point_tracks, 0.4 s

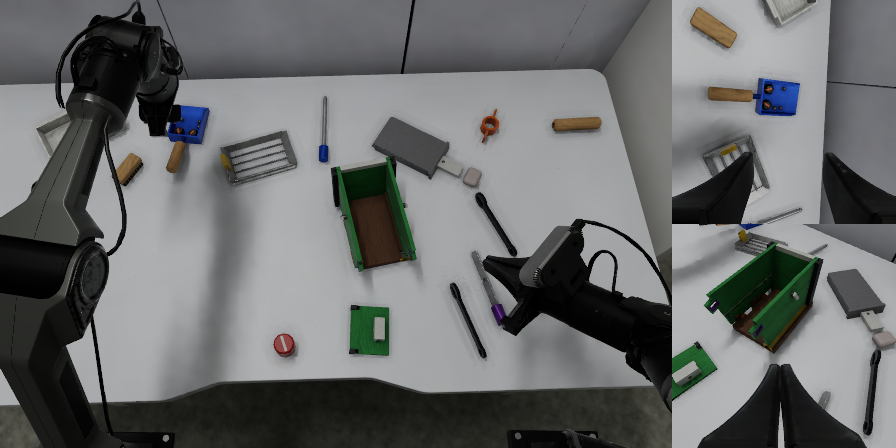R 214 56 735, -63 -32 71, 68 -67 31, 0. L -250 -194 803, -9 -5 99, -3 -100 -5, 50. Camera 853, -1 -40 -92
0: (578.5, 302.8, 0.650)
1: (490.0, 270.8, 0.732)
2: (498.7, 260.5, 0.738)
10: (146.1, 74.2, 0.683)
11: (165.9, 68.8, 0.801)
12: (167.9, 116.6, 0.804)

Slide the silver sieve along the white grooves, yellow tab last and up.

0: (579.3, 305.6, 0.651)
1: (491.4, 273.6, 0.734)
2: (500.1, 263.2, 0.740)
10: (150.6, 93.9, 0.733)
11: (180.6, 98.5, 0.856)
12: (184.4, 141.5, 0.848)
